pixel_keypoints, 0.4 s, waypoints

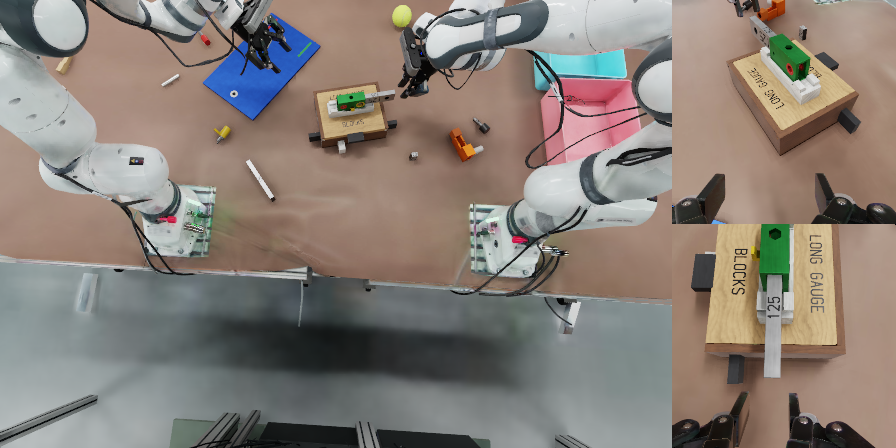R 206 -410 1014, -34 26 90, -18 -96 21, 33. L -159 -490 1003, 64 40 66, -37 91 -20, 73. Camera 1035, 0 -22 -98

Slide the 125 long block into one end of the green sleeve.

R588259501566305504564295498 L416211500440278499455237501
